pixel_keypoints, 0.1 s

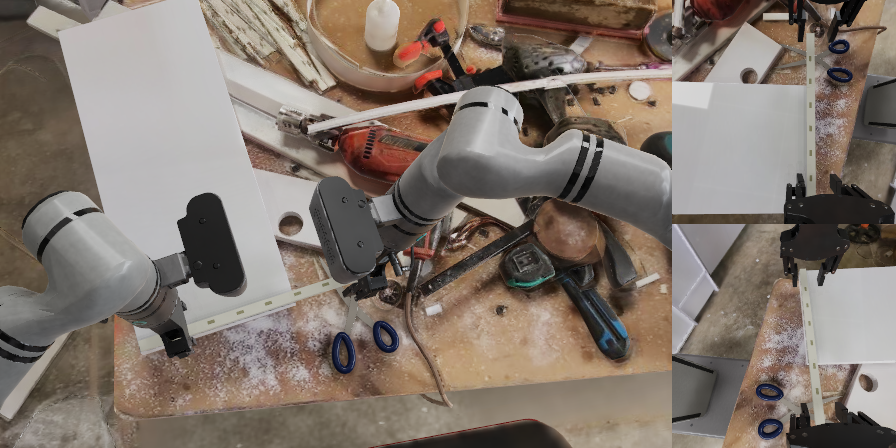R 14 58 856, -33 41 85, -33 -90 30, 39. L -179 116 821, 2 31 95, 33 89 -31, 39. Camera 942, 0 -32 -95

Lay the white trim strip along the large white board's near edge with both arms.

R569488460539601460515504469 L295615451335702453317597463
